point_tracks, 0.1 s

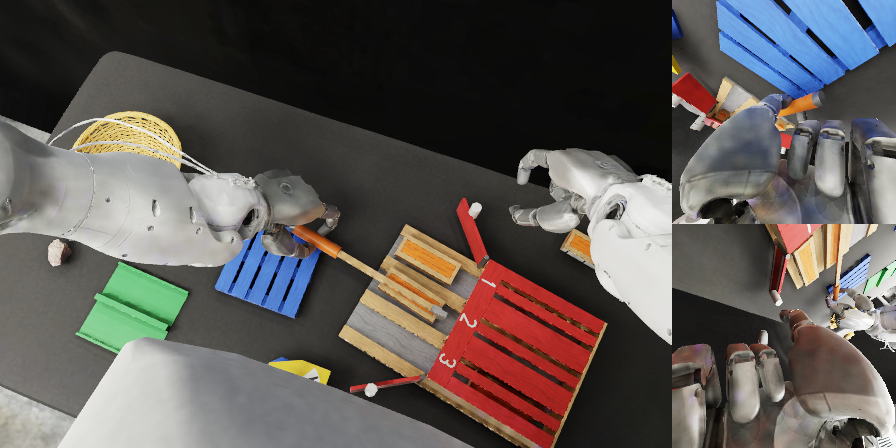R 256 -38 765, -33 22 92, -33 88 -33, 35, tips -46 -74 196, -43 -119 194, -21 -78 98, -2 -81 93, 17 -87 81. L -30 26 856, 21 49 84, 52 -79 33, 16, tips -41 87 192, -41 111 191, -19 78 100, 0 81 94, 19 84 83. Camera 842, 0 -36 -93
0: (586.5, 168.7, 0.655)
1: (526.2, 178.9, 0.774)
2: (517.2, 213.8, 0.756)
3: (-0.046, -0.074, 0.196)
4: (-0.043, -0.119, 0.194)
5: (-0.021, -0.078, 0.098)
6: (-0.002, -0.081, 0.093)
7: (0.017, -0.087, 0.081)
10: (295.7, 199.3, 0.755)
11: (322.7, 231.6, 0.862)
12: (310.4, 250.0, 0.850)
13: (-0.041, 0.087, 0.192)
14: (-0.041, 0.111, 0.191)
15: (-0.019, 0.078, 0.100)
16: (0.000, 0.081, 0.094)
17: (0.019, 0.084, 0.083)

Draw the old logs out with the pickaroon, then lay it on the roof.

0: (586.6, 168.8, 0.655)
1: (526.5, 178.2, 0.775)
2: (517.1, 214.6, 0.755)
3: (-0.046, -0.075, 0.196)
4: (-0.043, -0.118, 0.194)
10: (291.7, 195.7, 0.750)
11: (316.9, 232.5, 0.854)
12: (309.9, 242.9, 0.848)
13: (-0.042, 0.087, 0.192)
